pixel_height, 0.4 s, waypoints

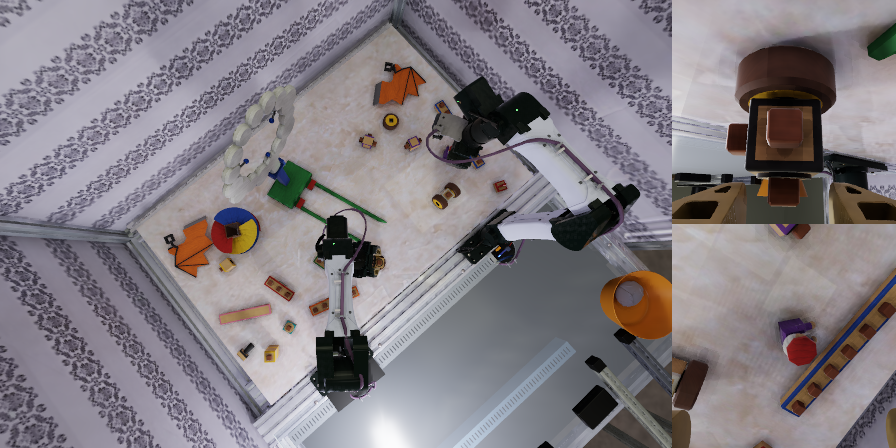R 328 779 306, 1 98 18, 34 -17 92, 85. L 112 881 -16, 69 72 -10, 13 1 99, 36. Camera 950, -1 99 11, 100 1 0

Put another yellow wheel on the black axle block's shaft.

R434129151494515505501 L371261107501500496501
